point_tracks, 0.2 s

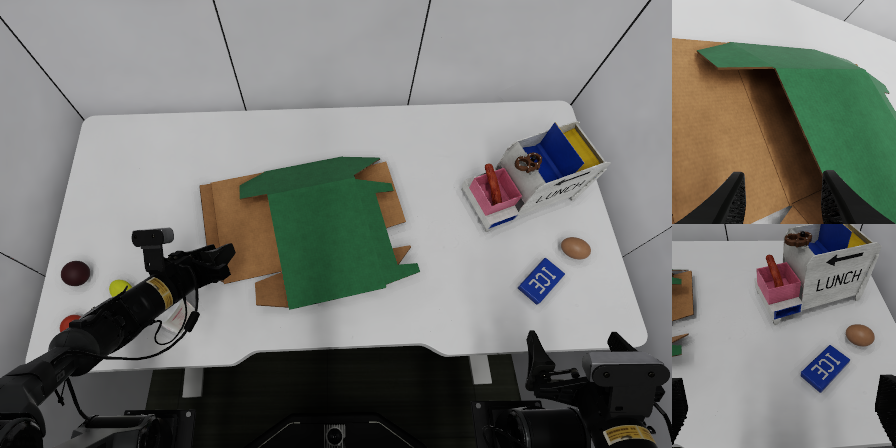R 318 158 601, 5 -56 82, 100 1 -5, 100. L -205 48 790, 48 -41 78, 84 -4 -54, 38. Camera 880, 0 -42 -91
0: (616.1, 426.4, 0.502)
1: (528.5, 341.2, 0.604)
2: (621.0, 343.5, 0.598)
10: (166.6, 286.8, 0.697)
11: (231.0, 251.0, 0.775)
12: (207.7, 251.3, 0.806)

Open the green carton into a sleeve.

10: (174.0, 277.4, 0.715)
11: (242.1, 248.3, 0.783)
12: (223.1, 250.9, 0.821)
